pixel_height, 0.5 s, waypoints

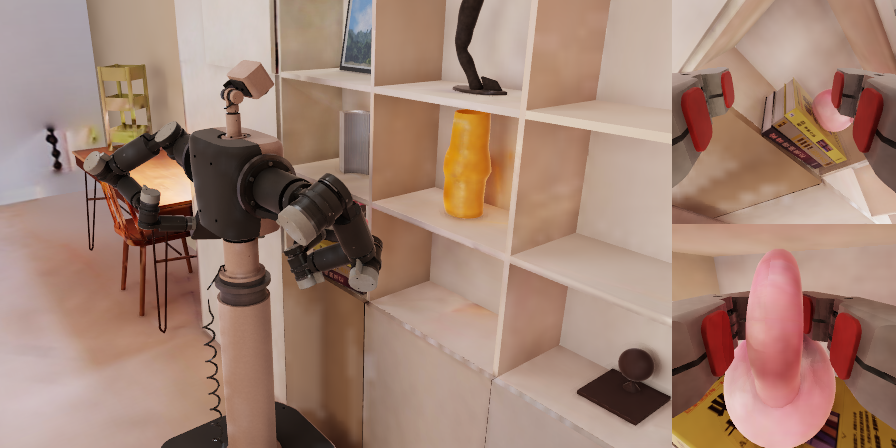R 71 649 1929, 46 0 89, 89 3 -46, 31. L -244 719 1976, 87 17 46, 43 -74 -53, 106. Camera 895, 0 34 94, 100 0 0

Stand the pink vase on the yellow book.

R351212247500500500559 L267223176
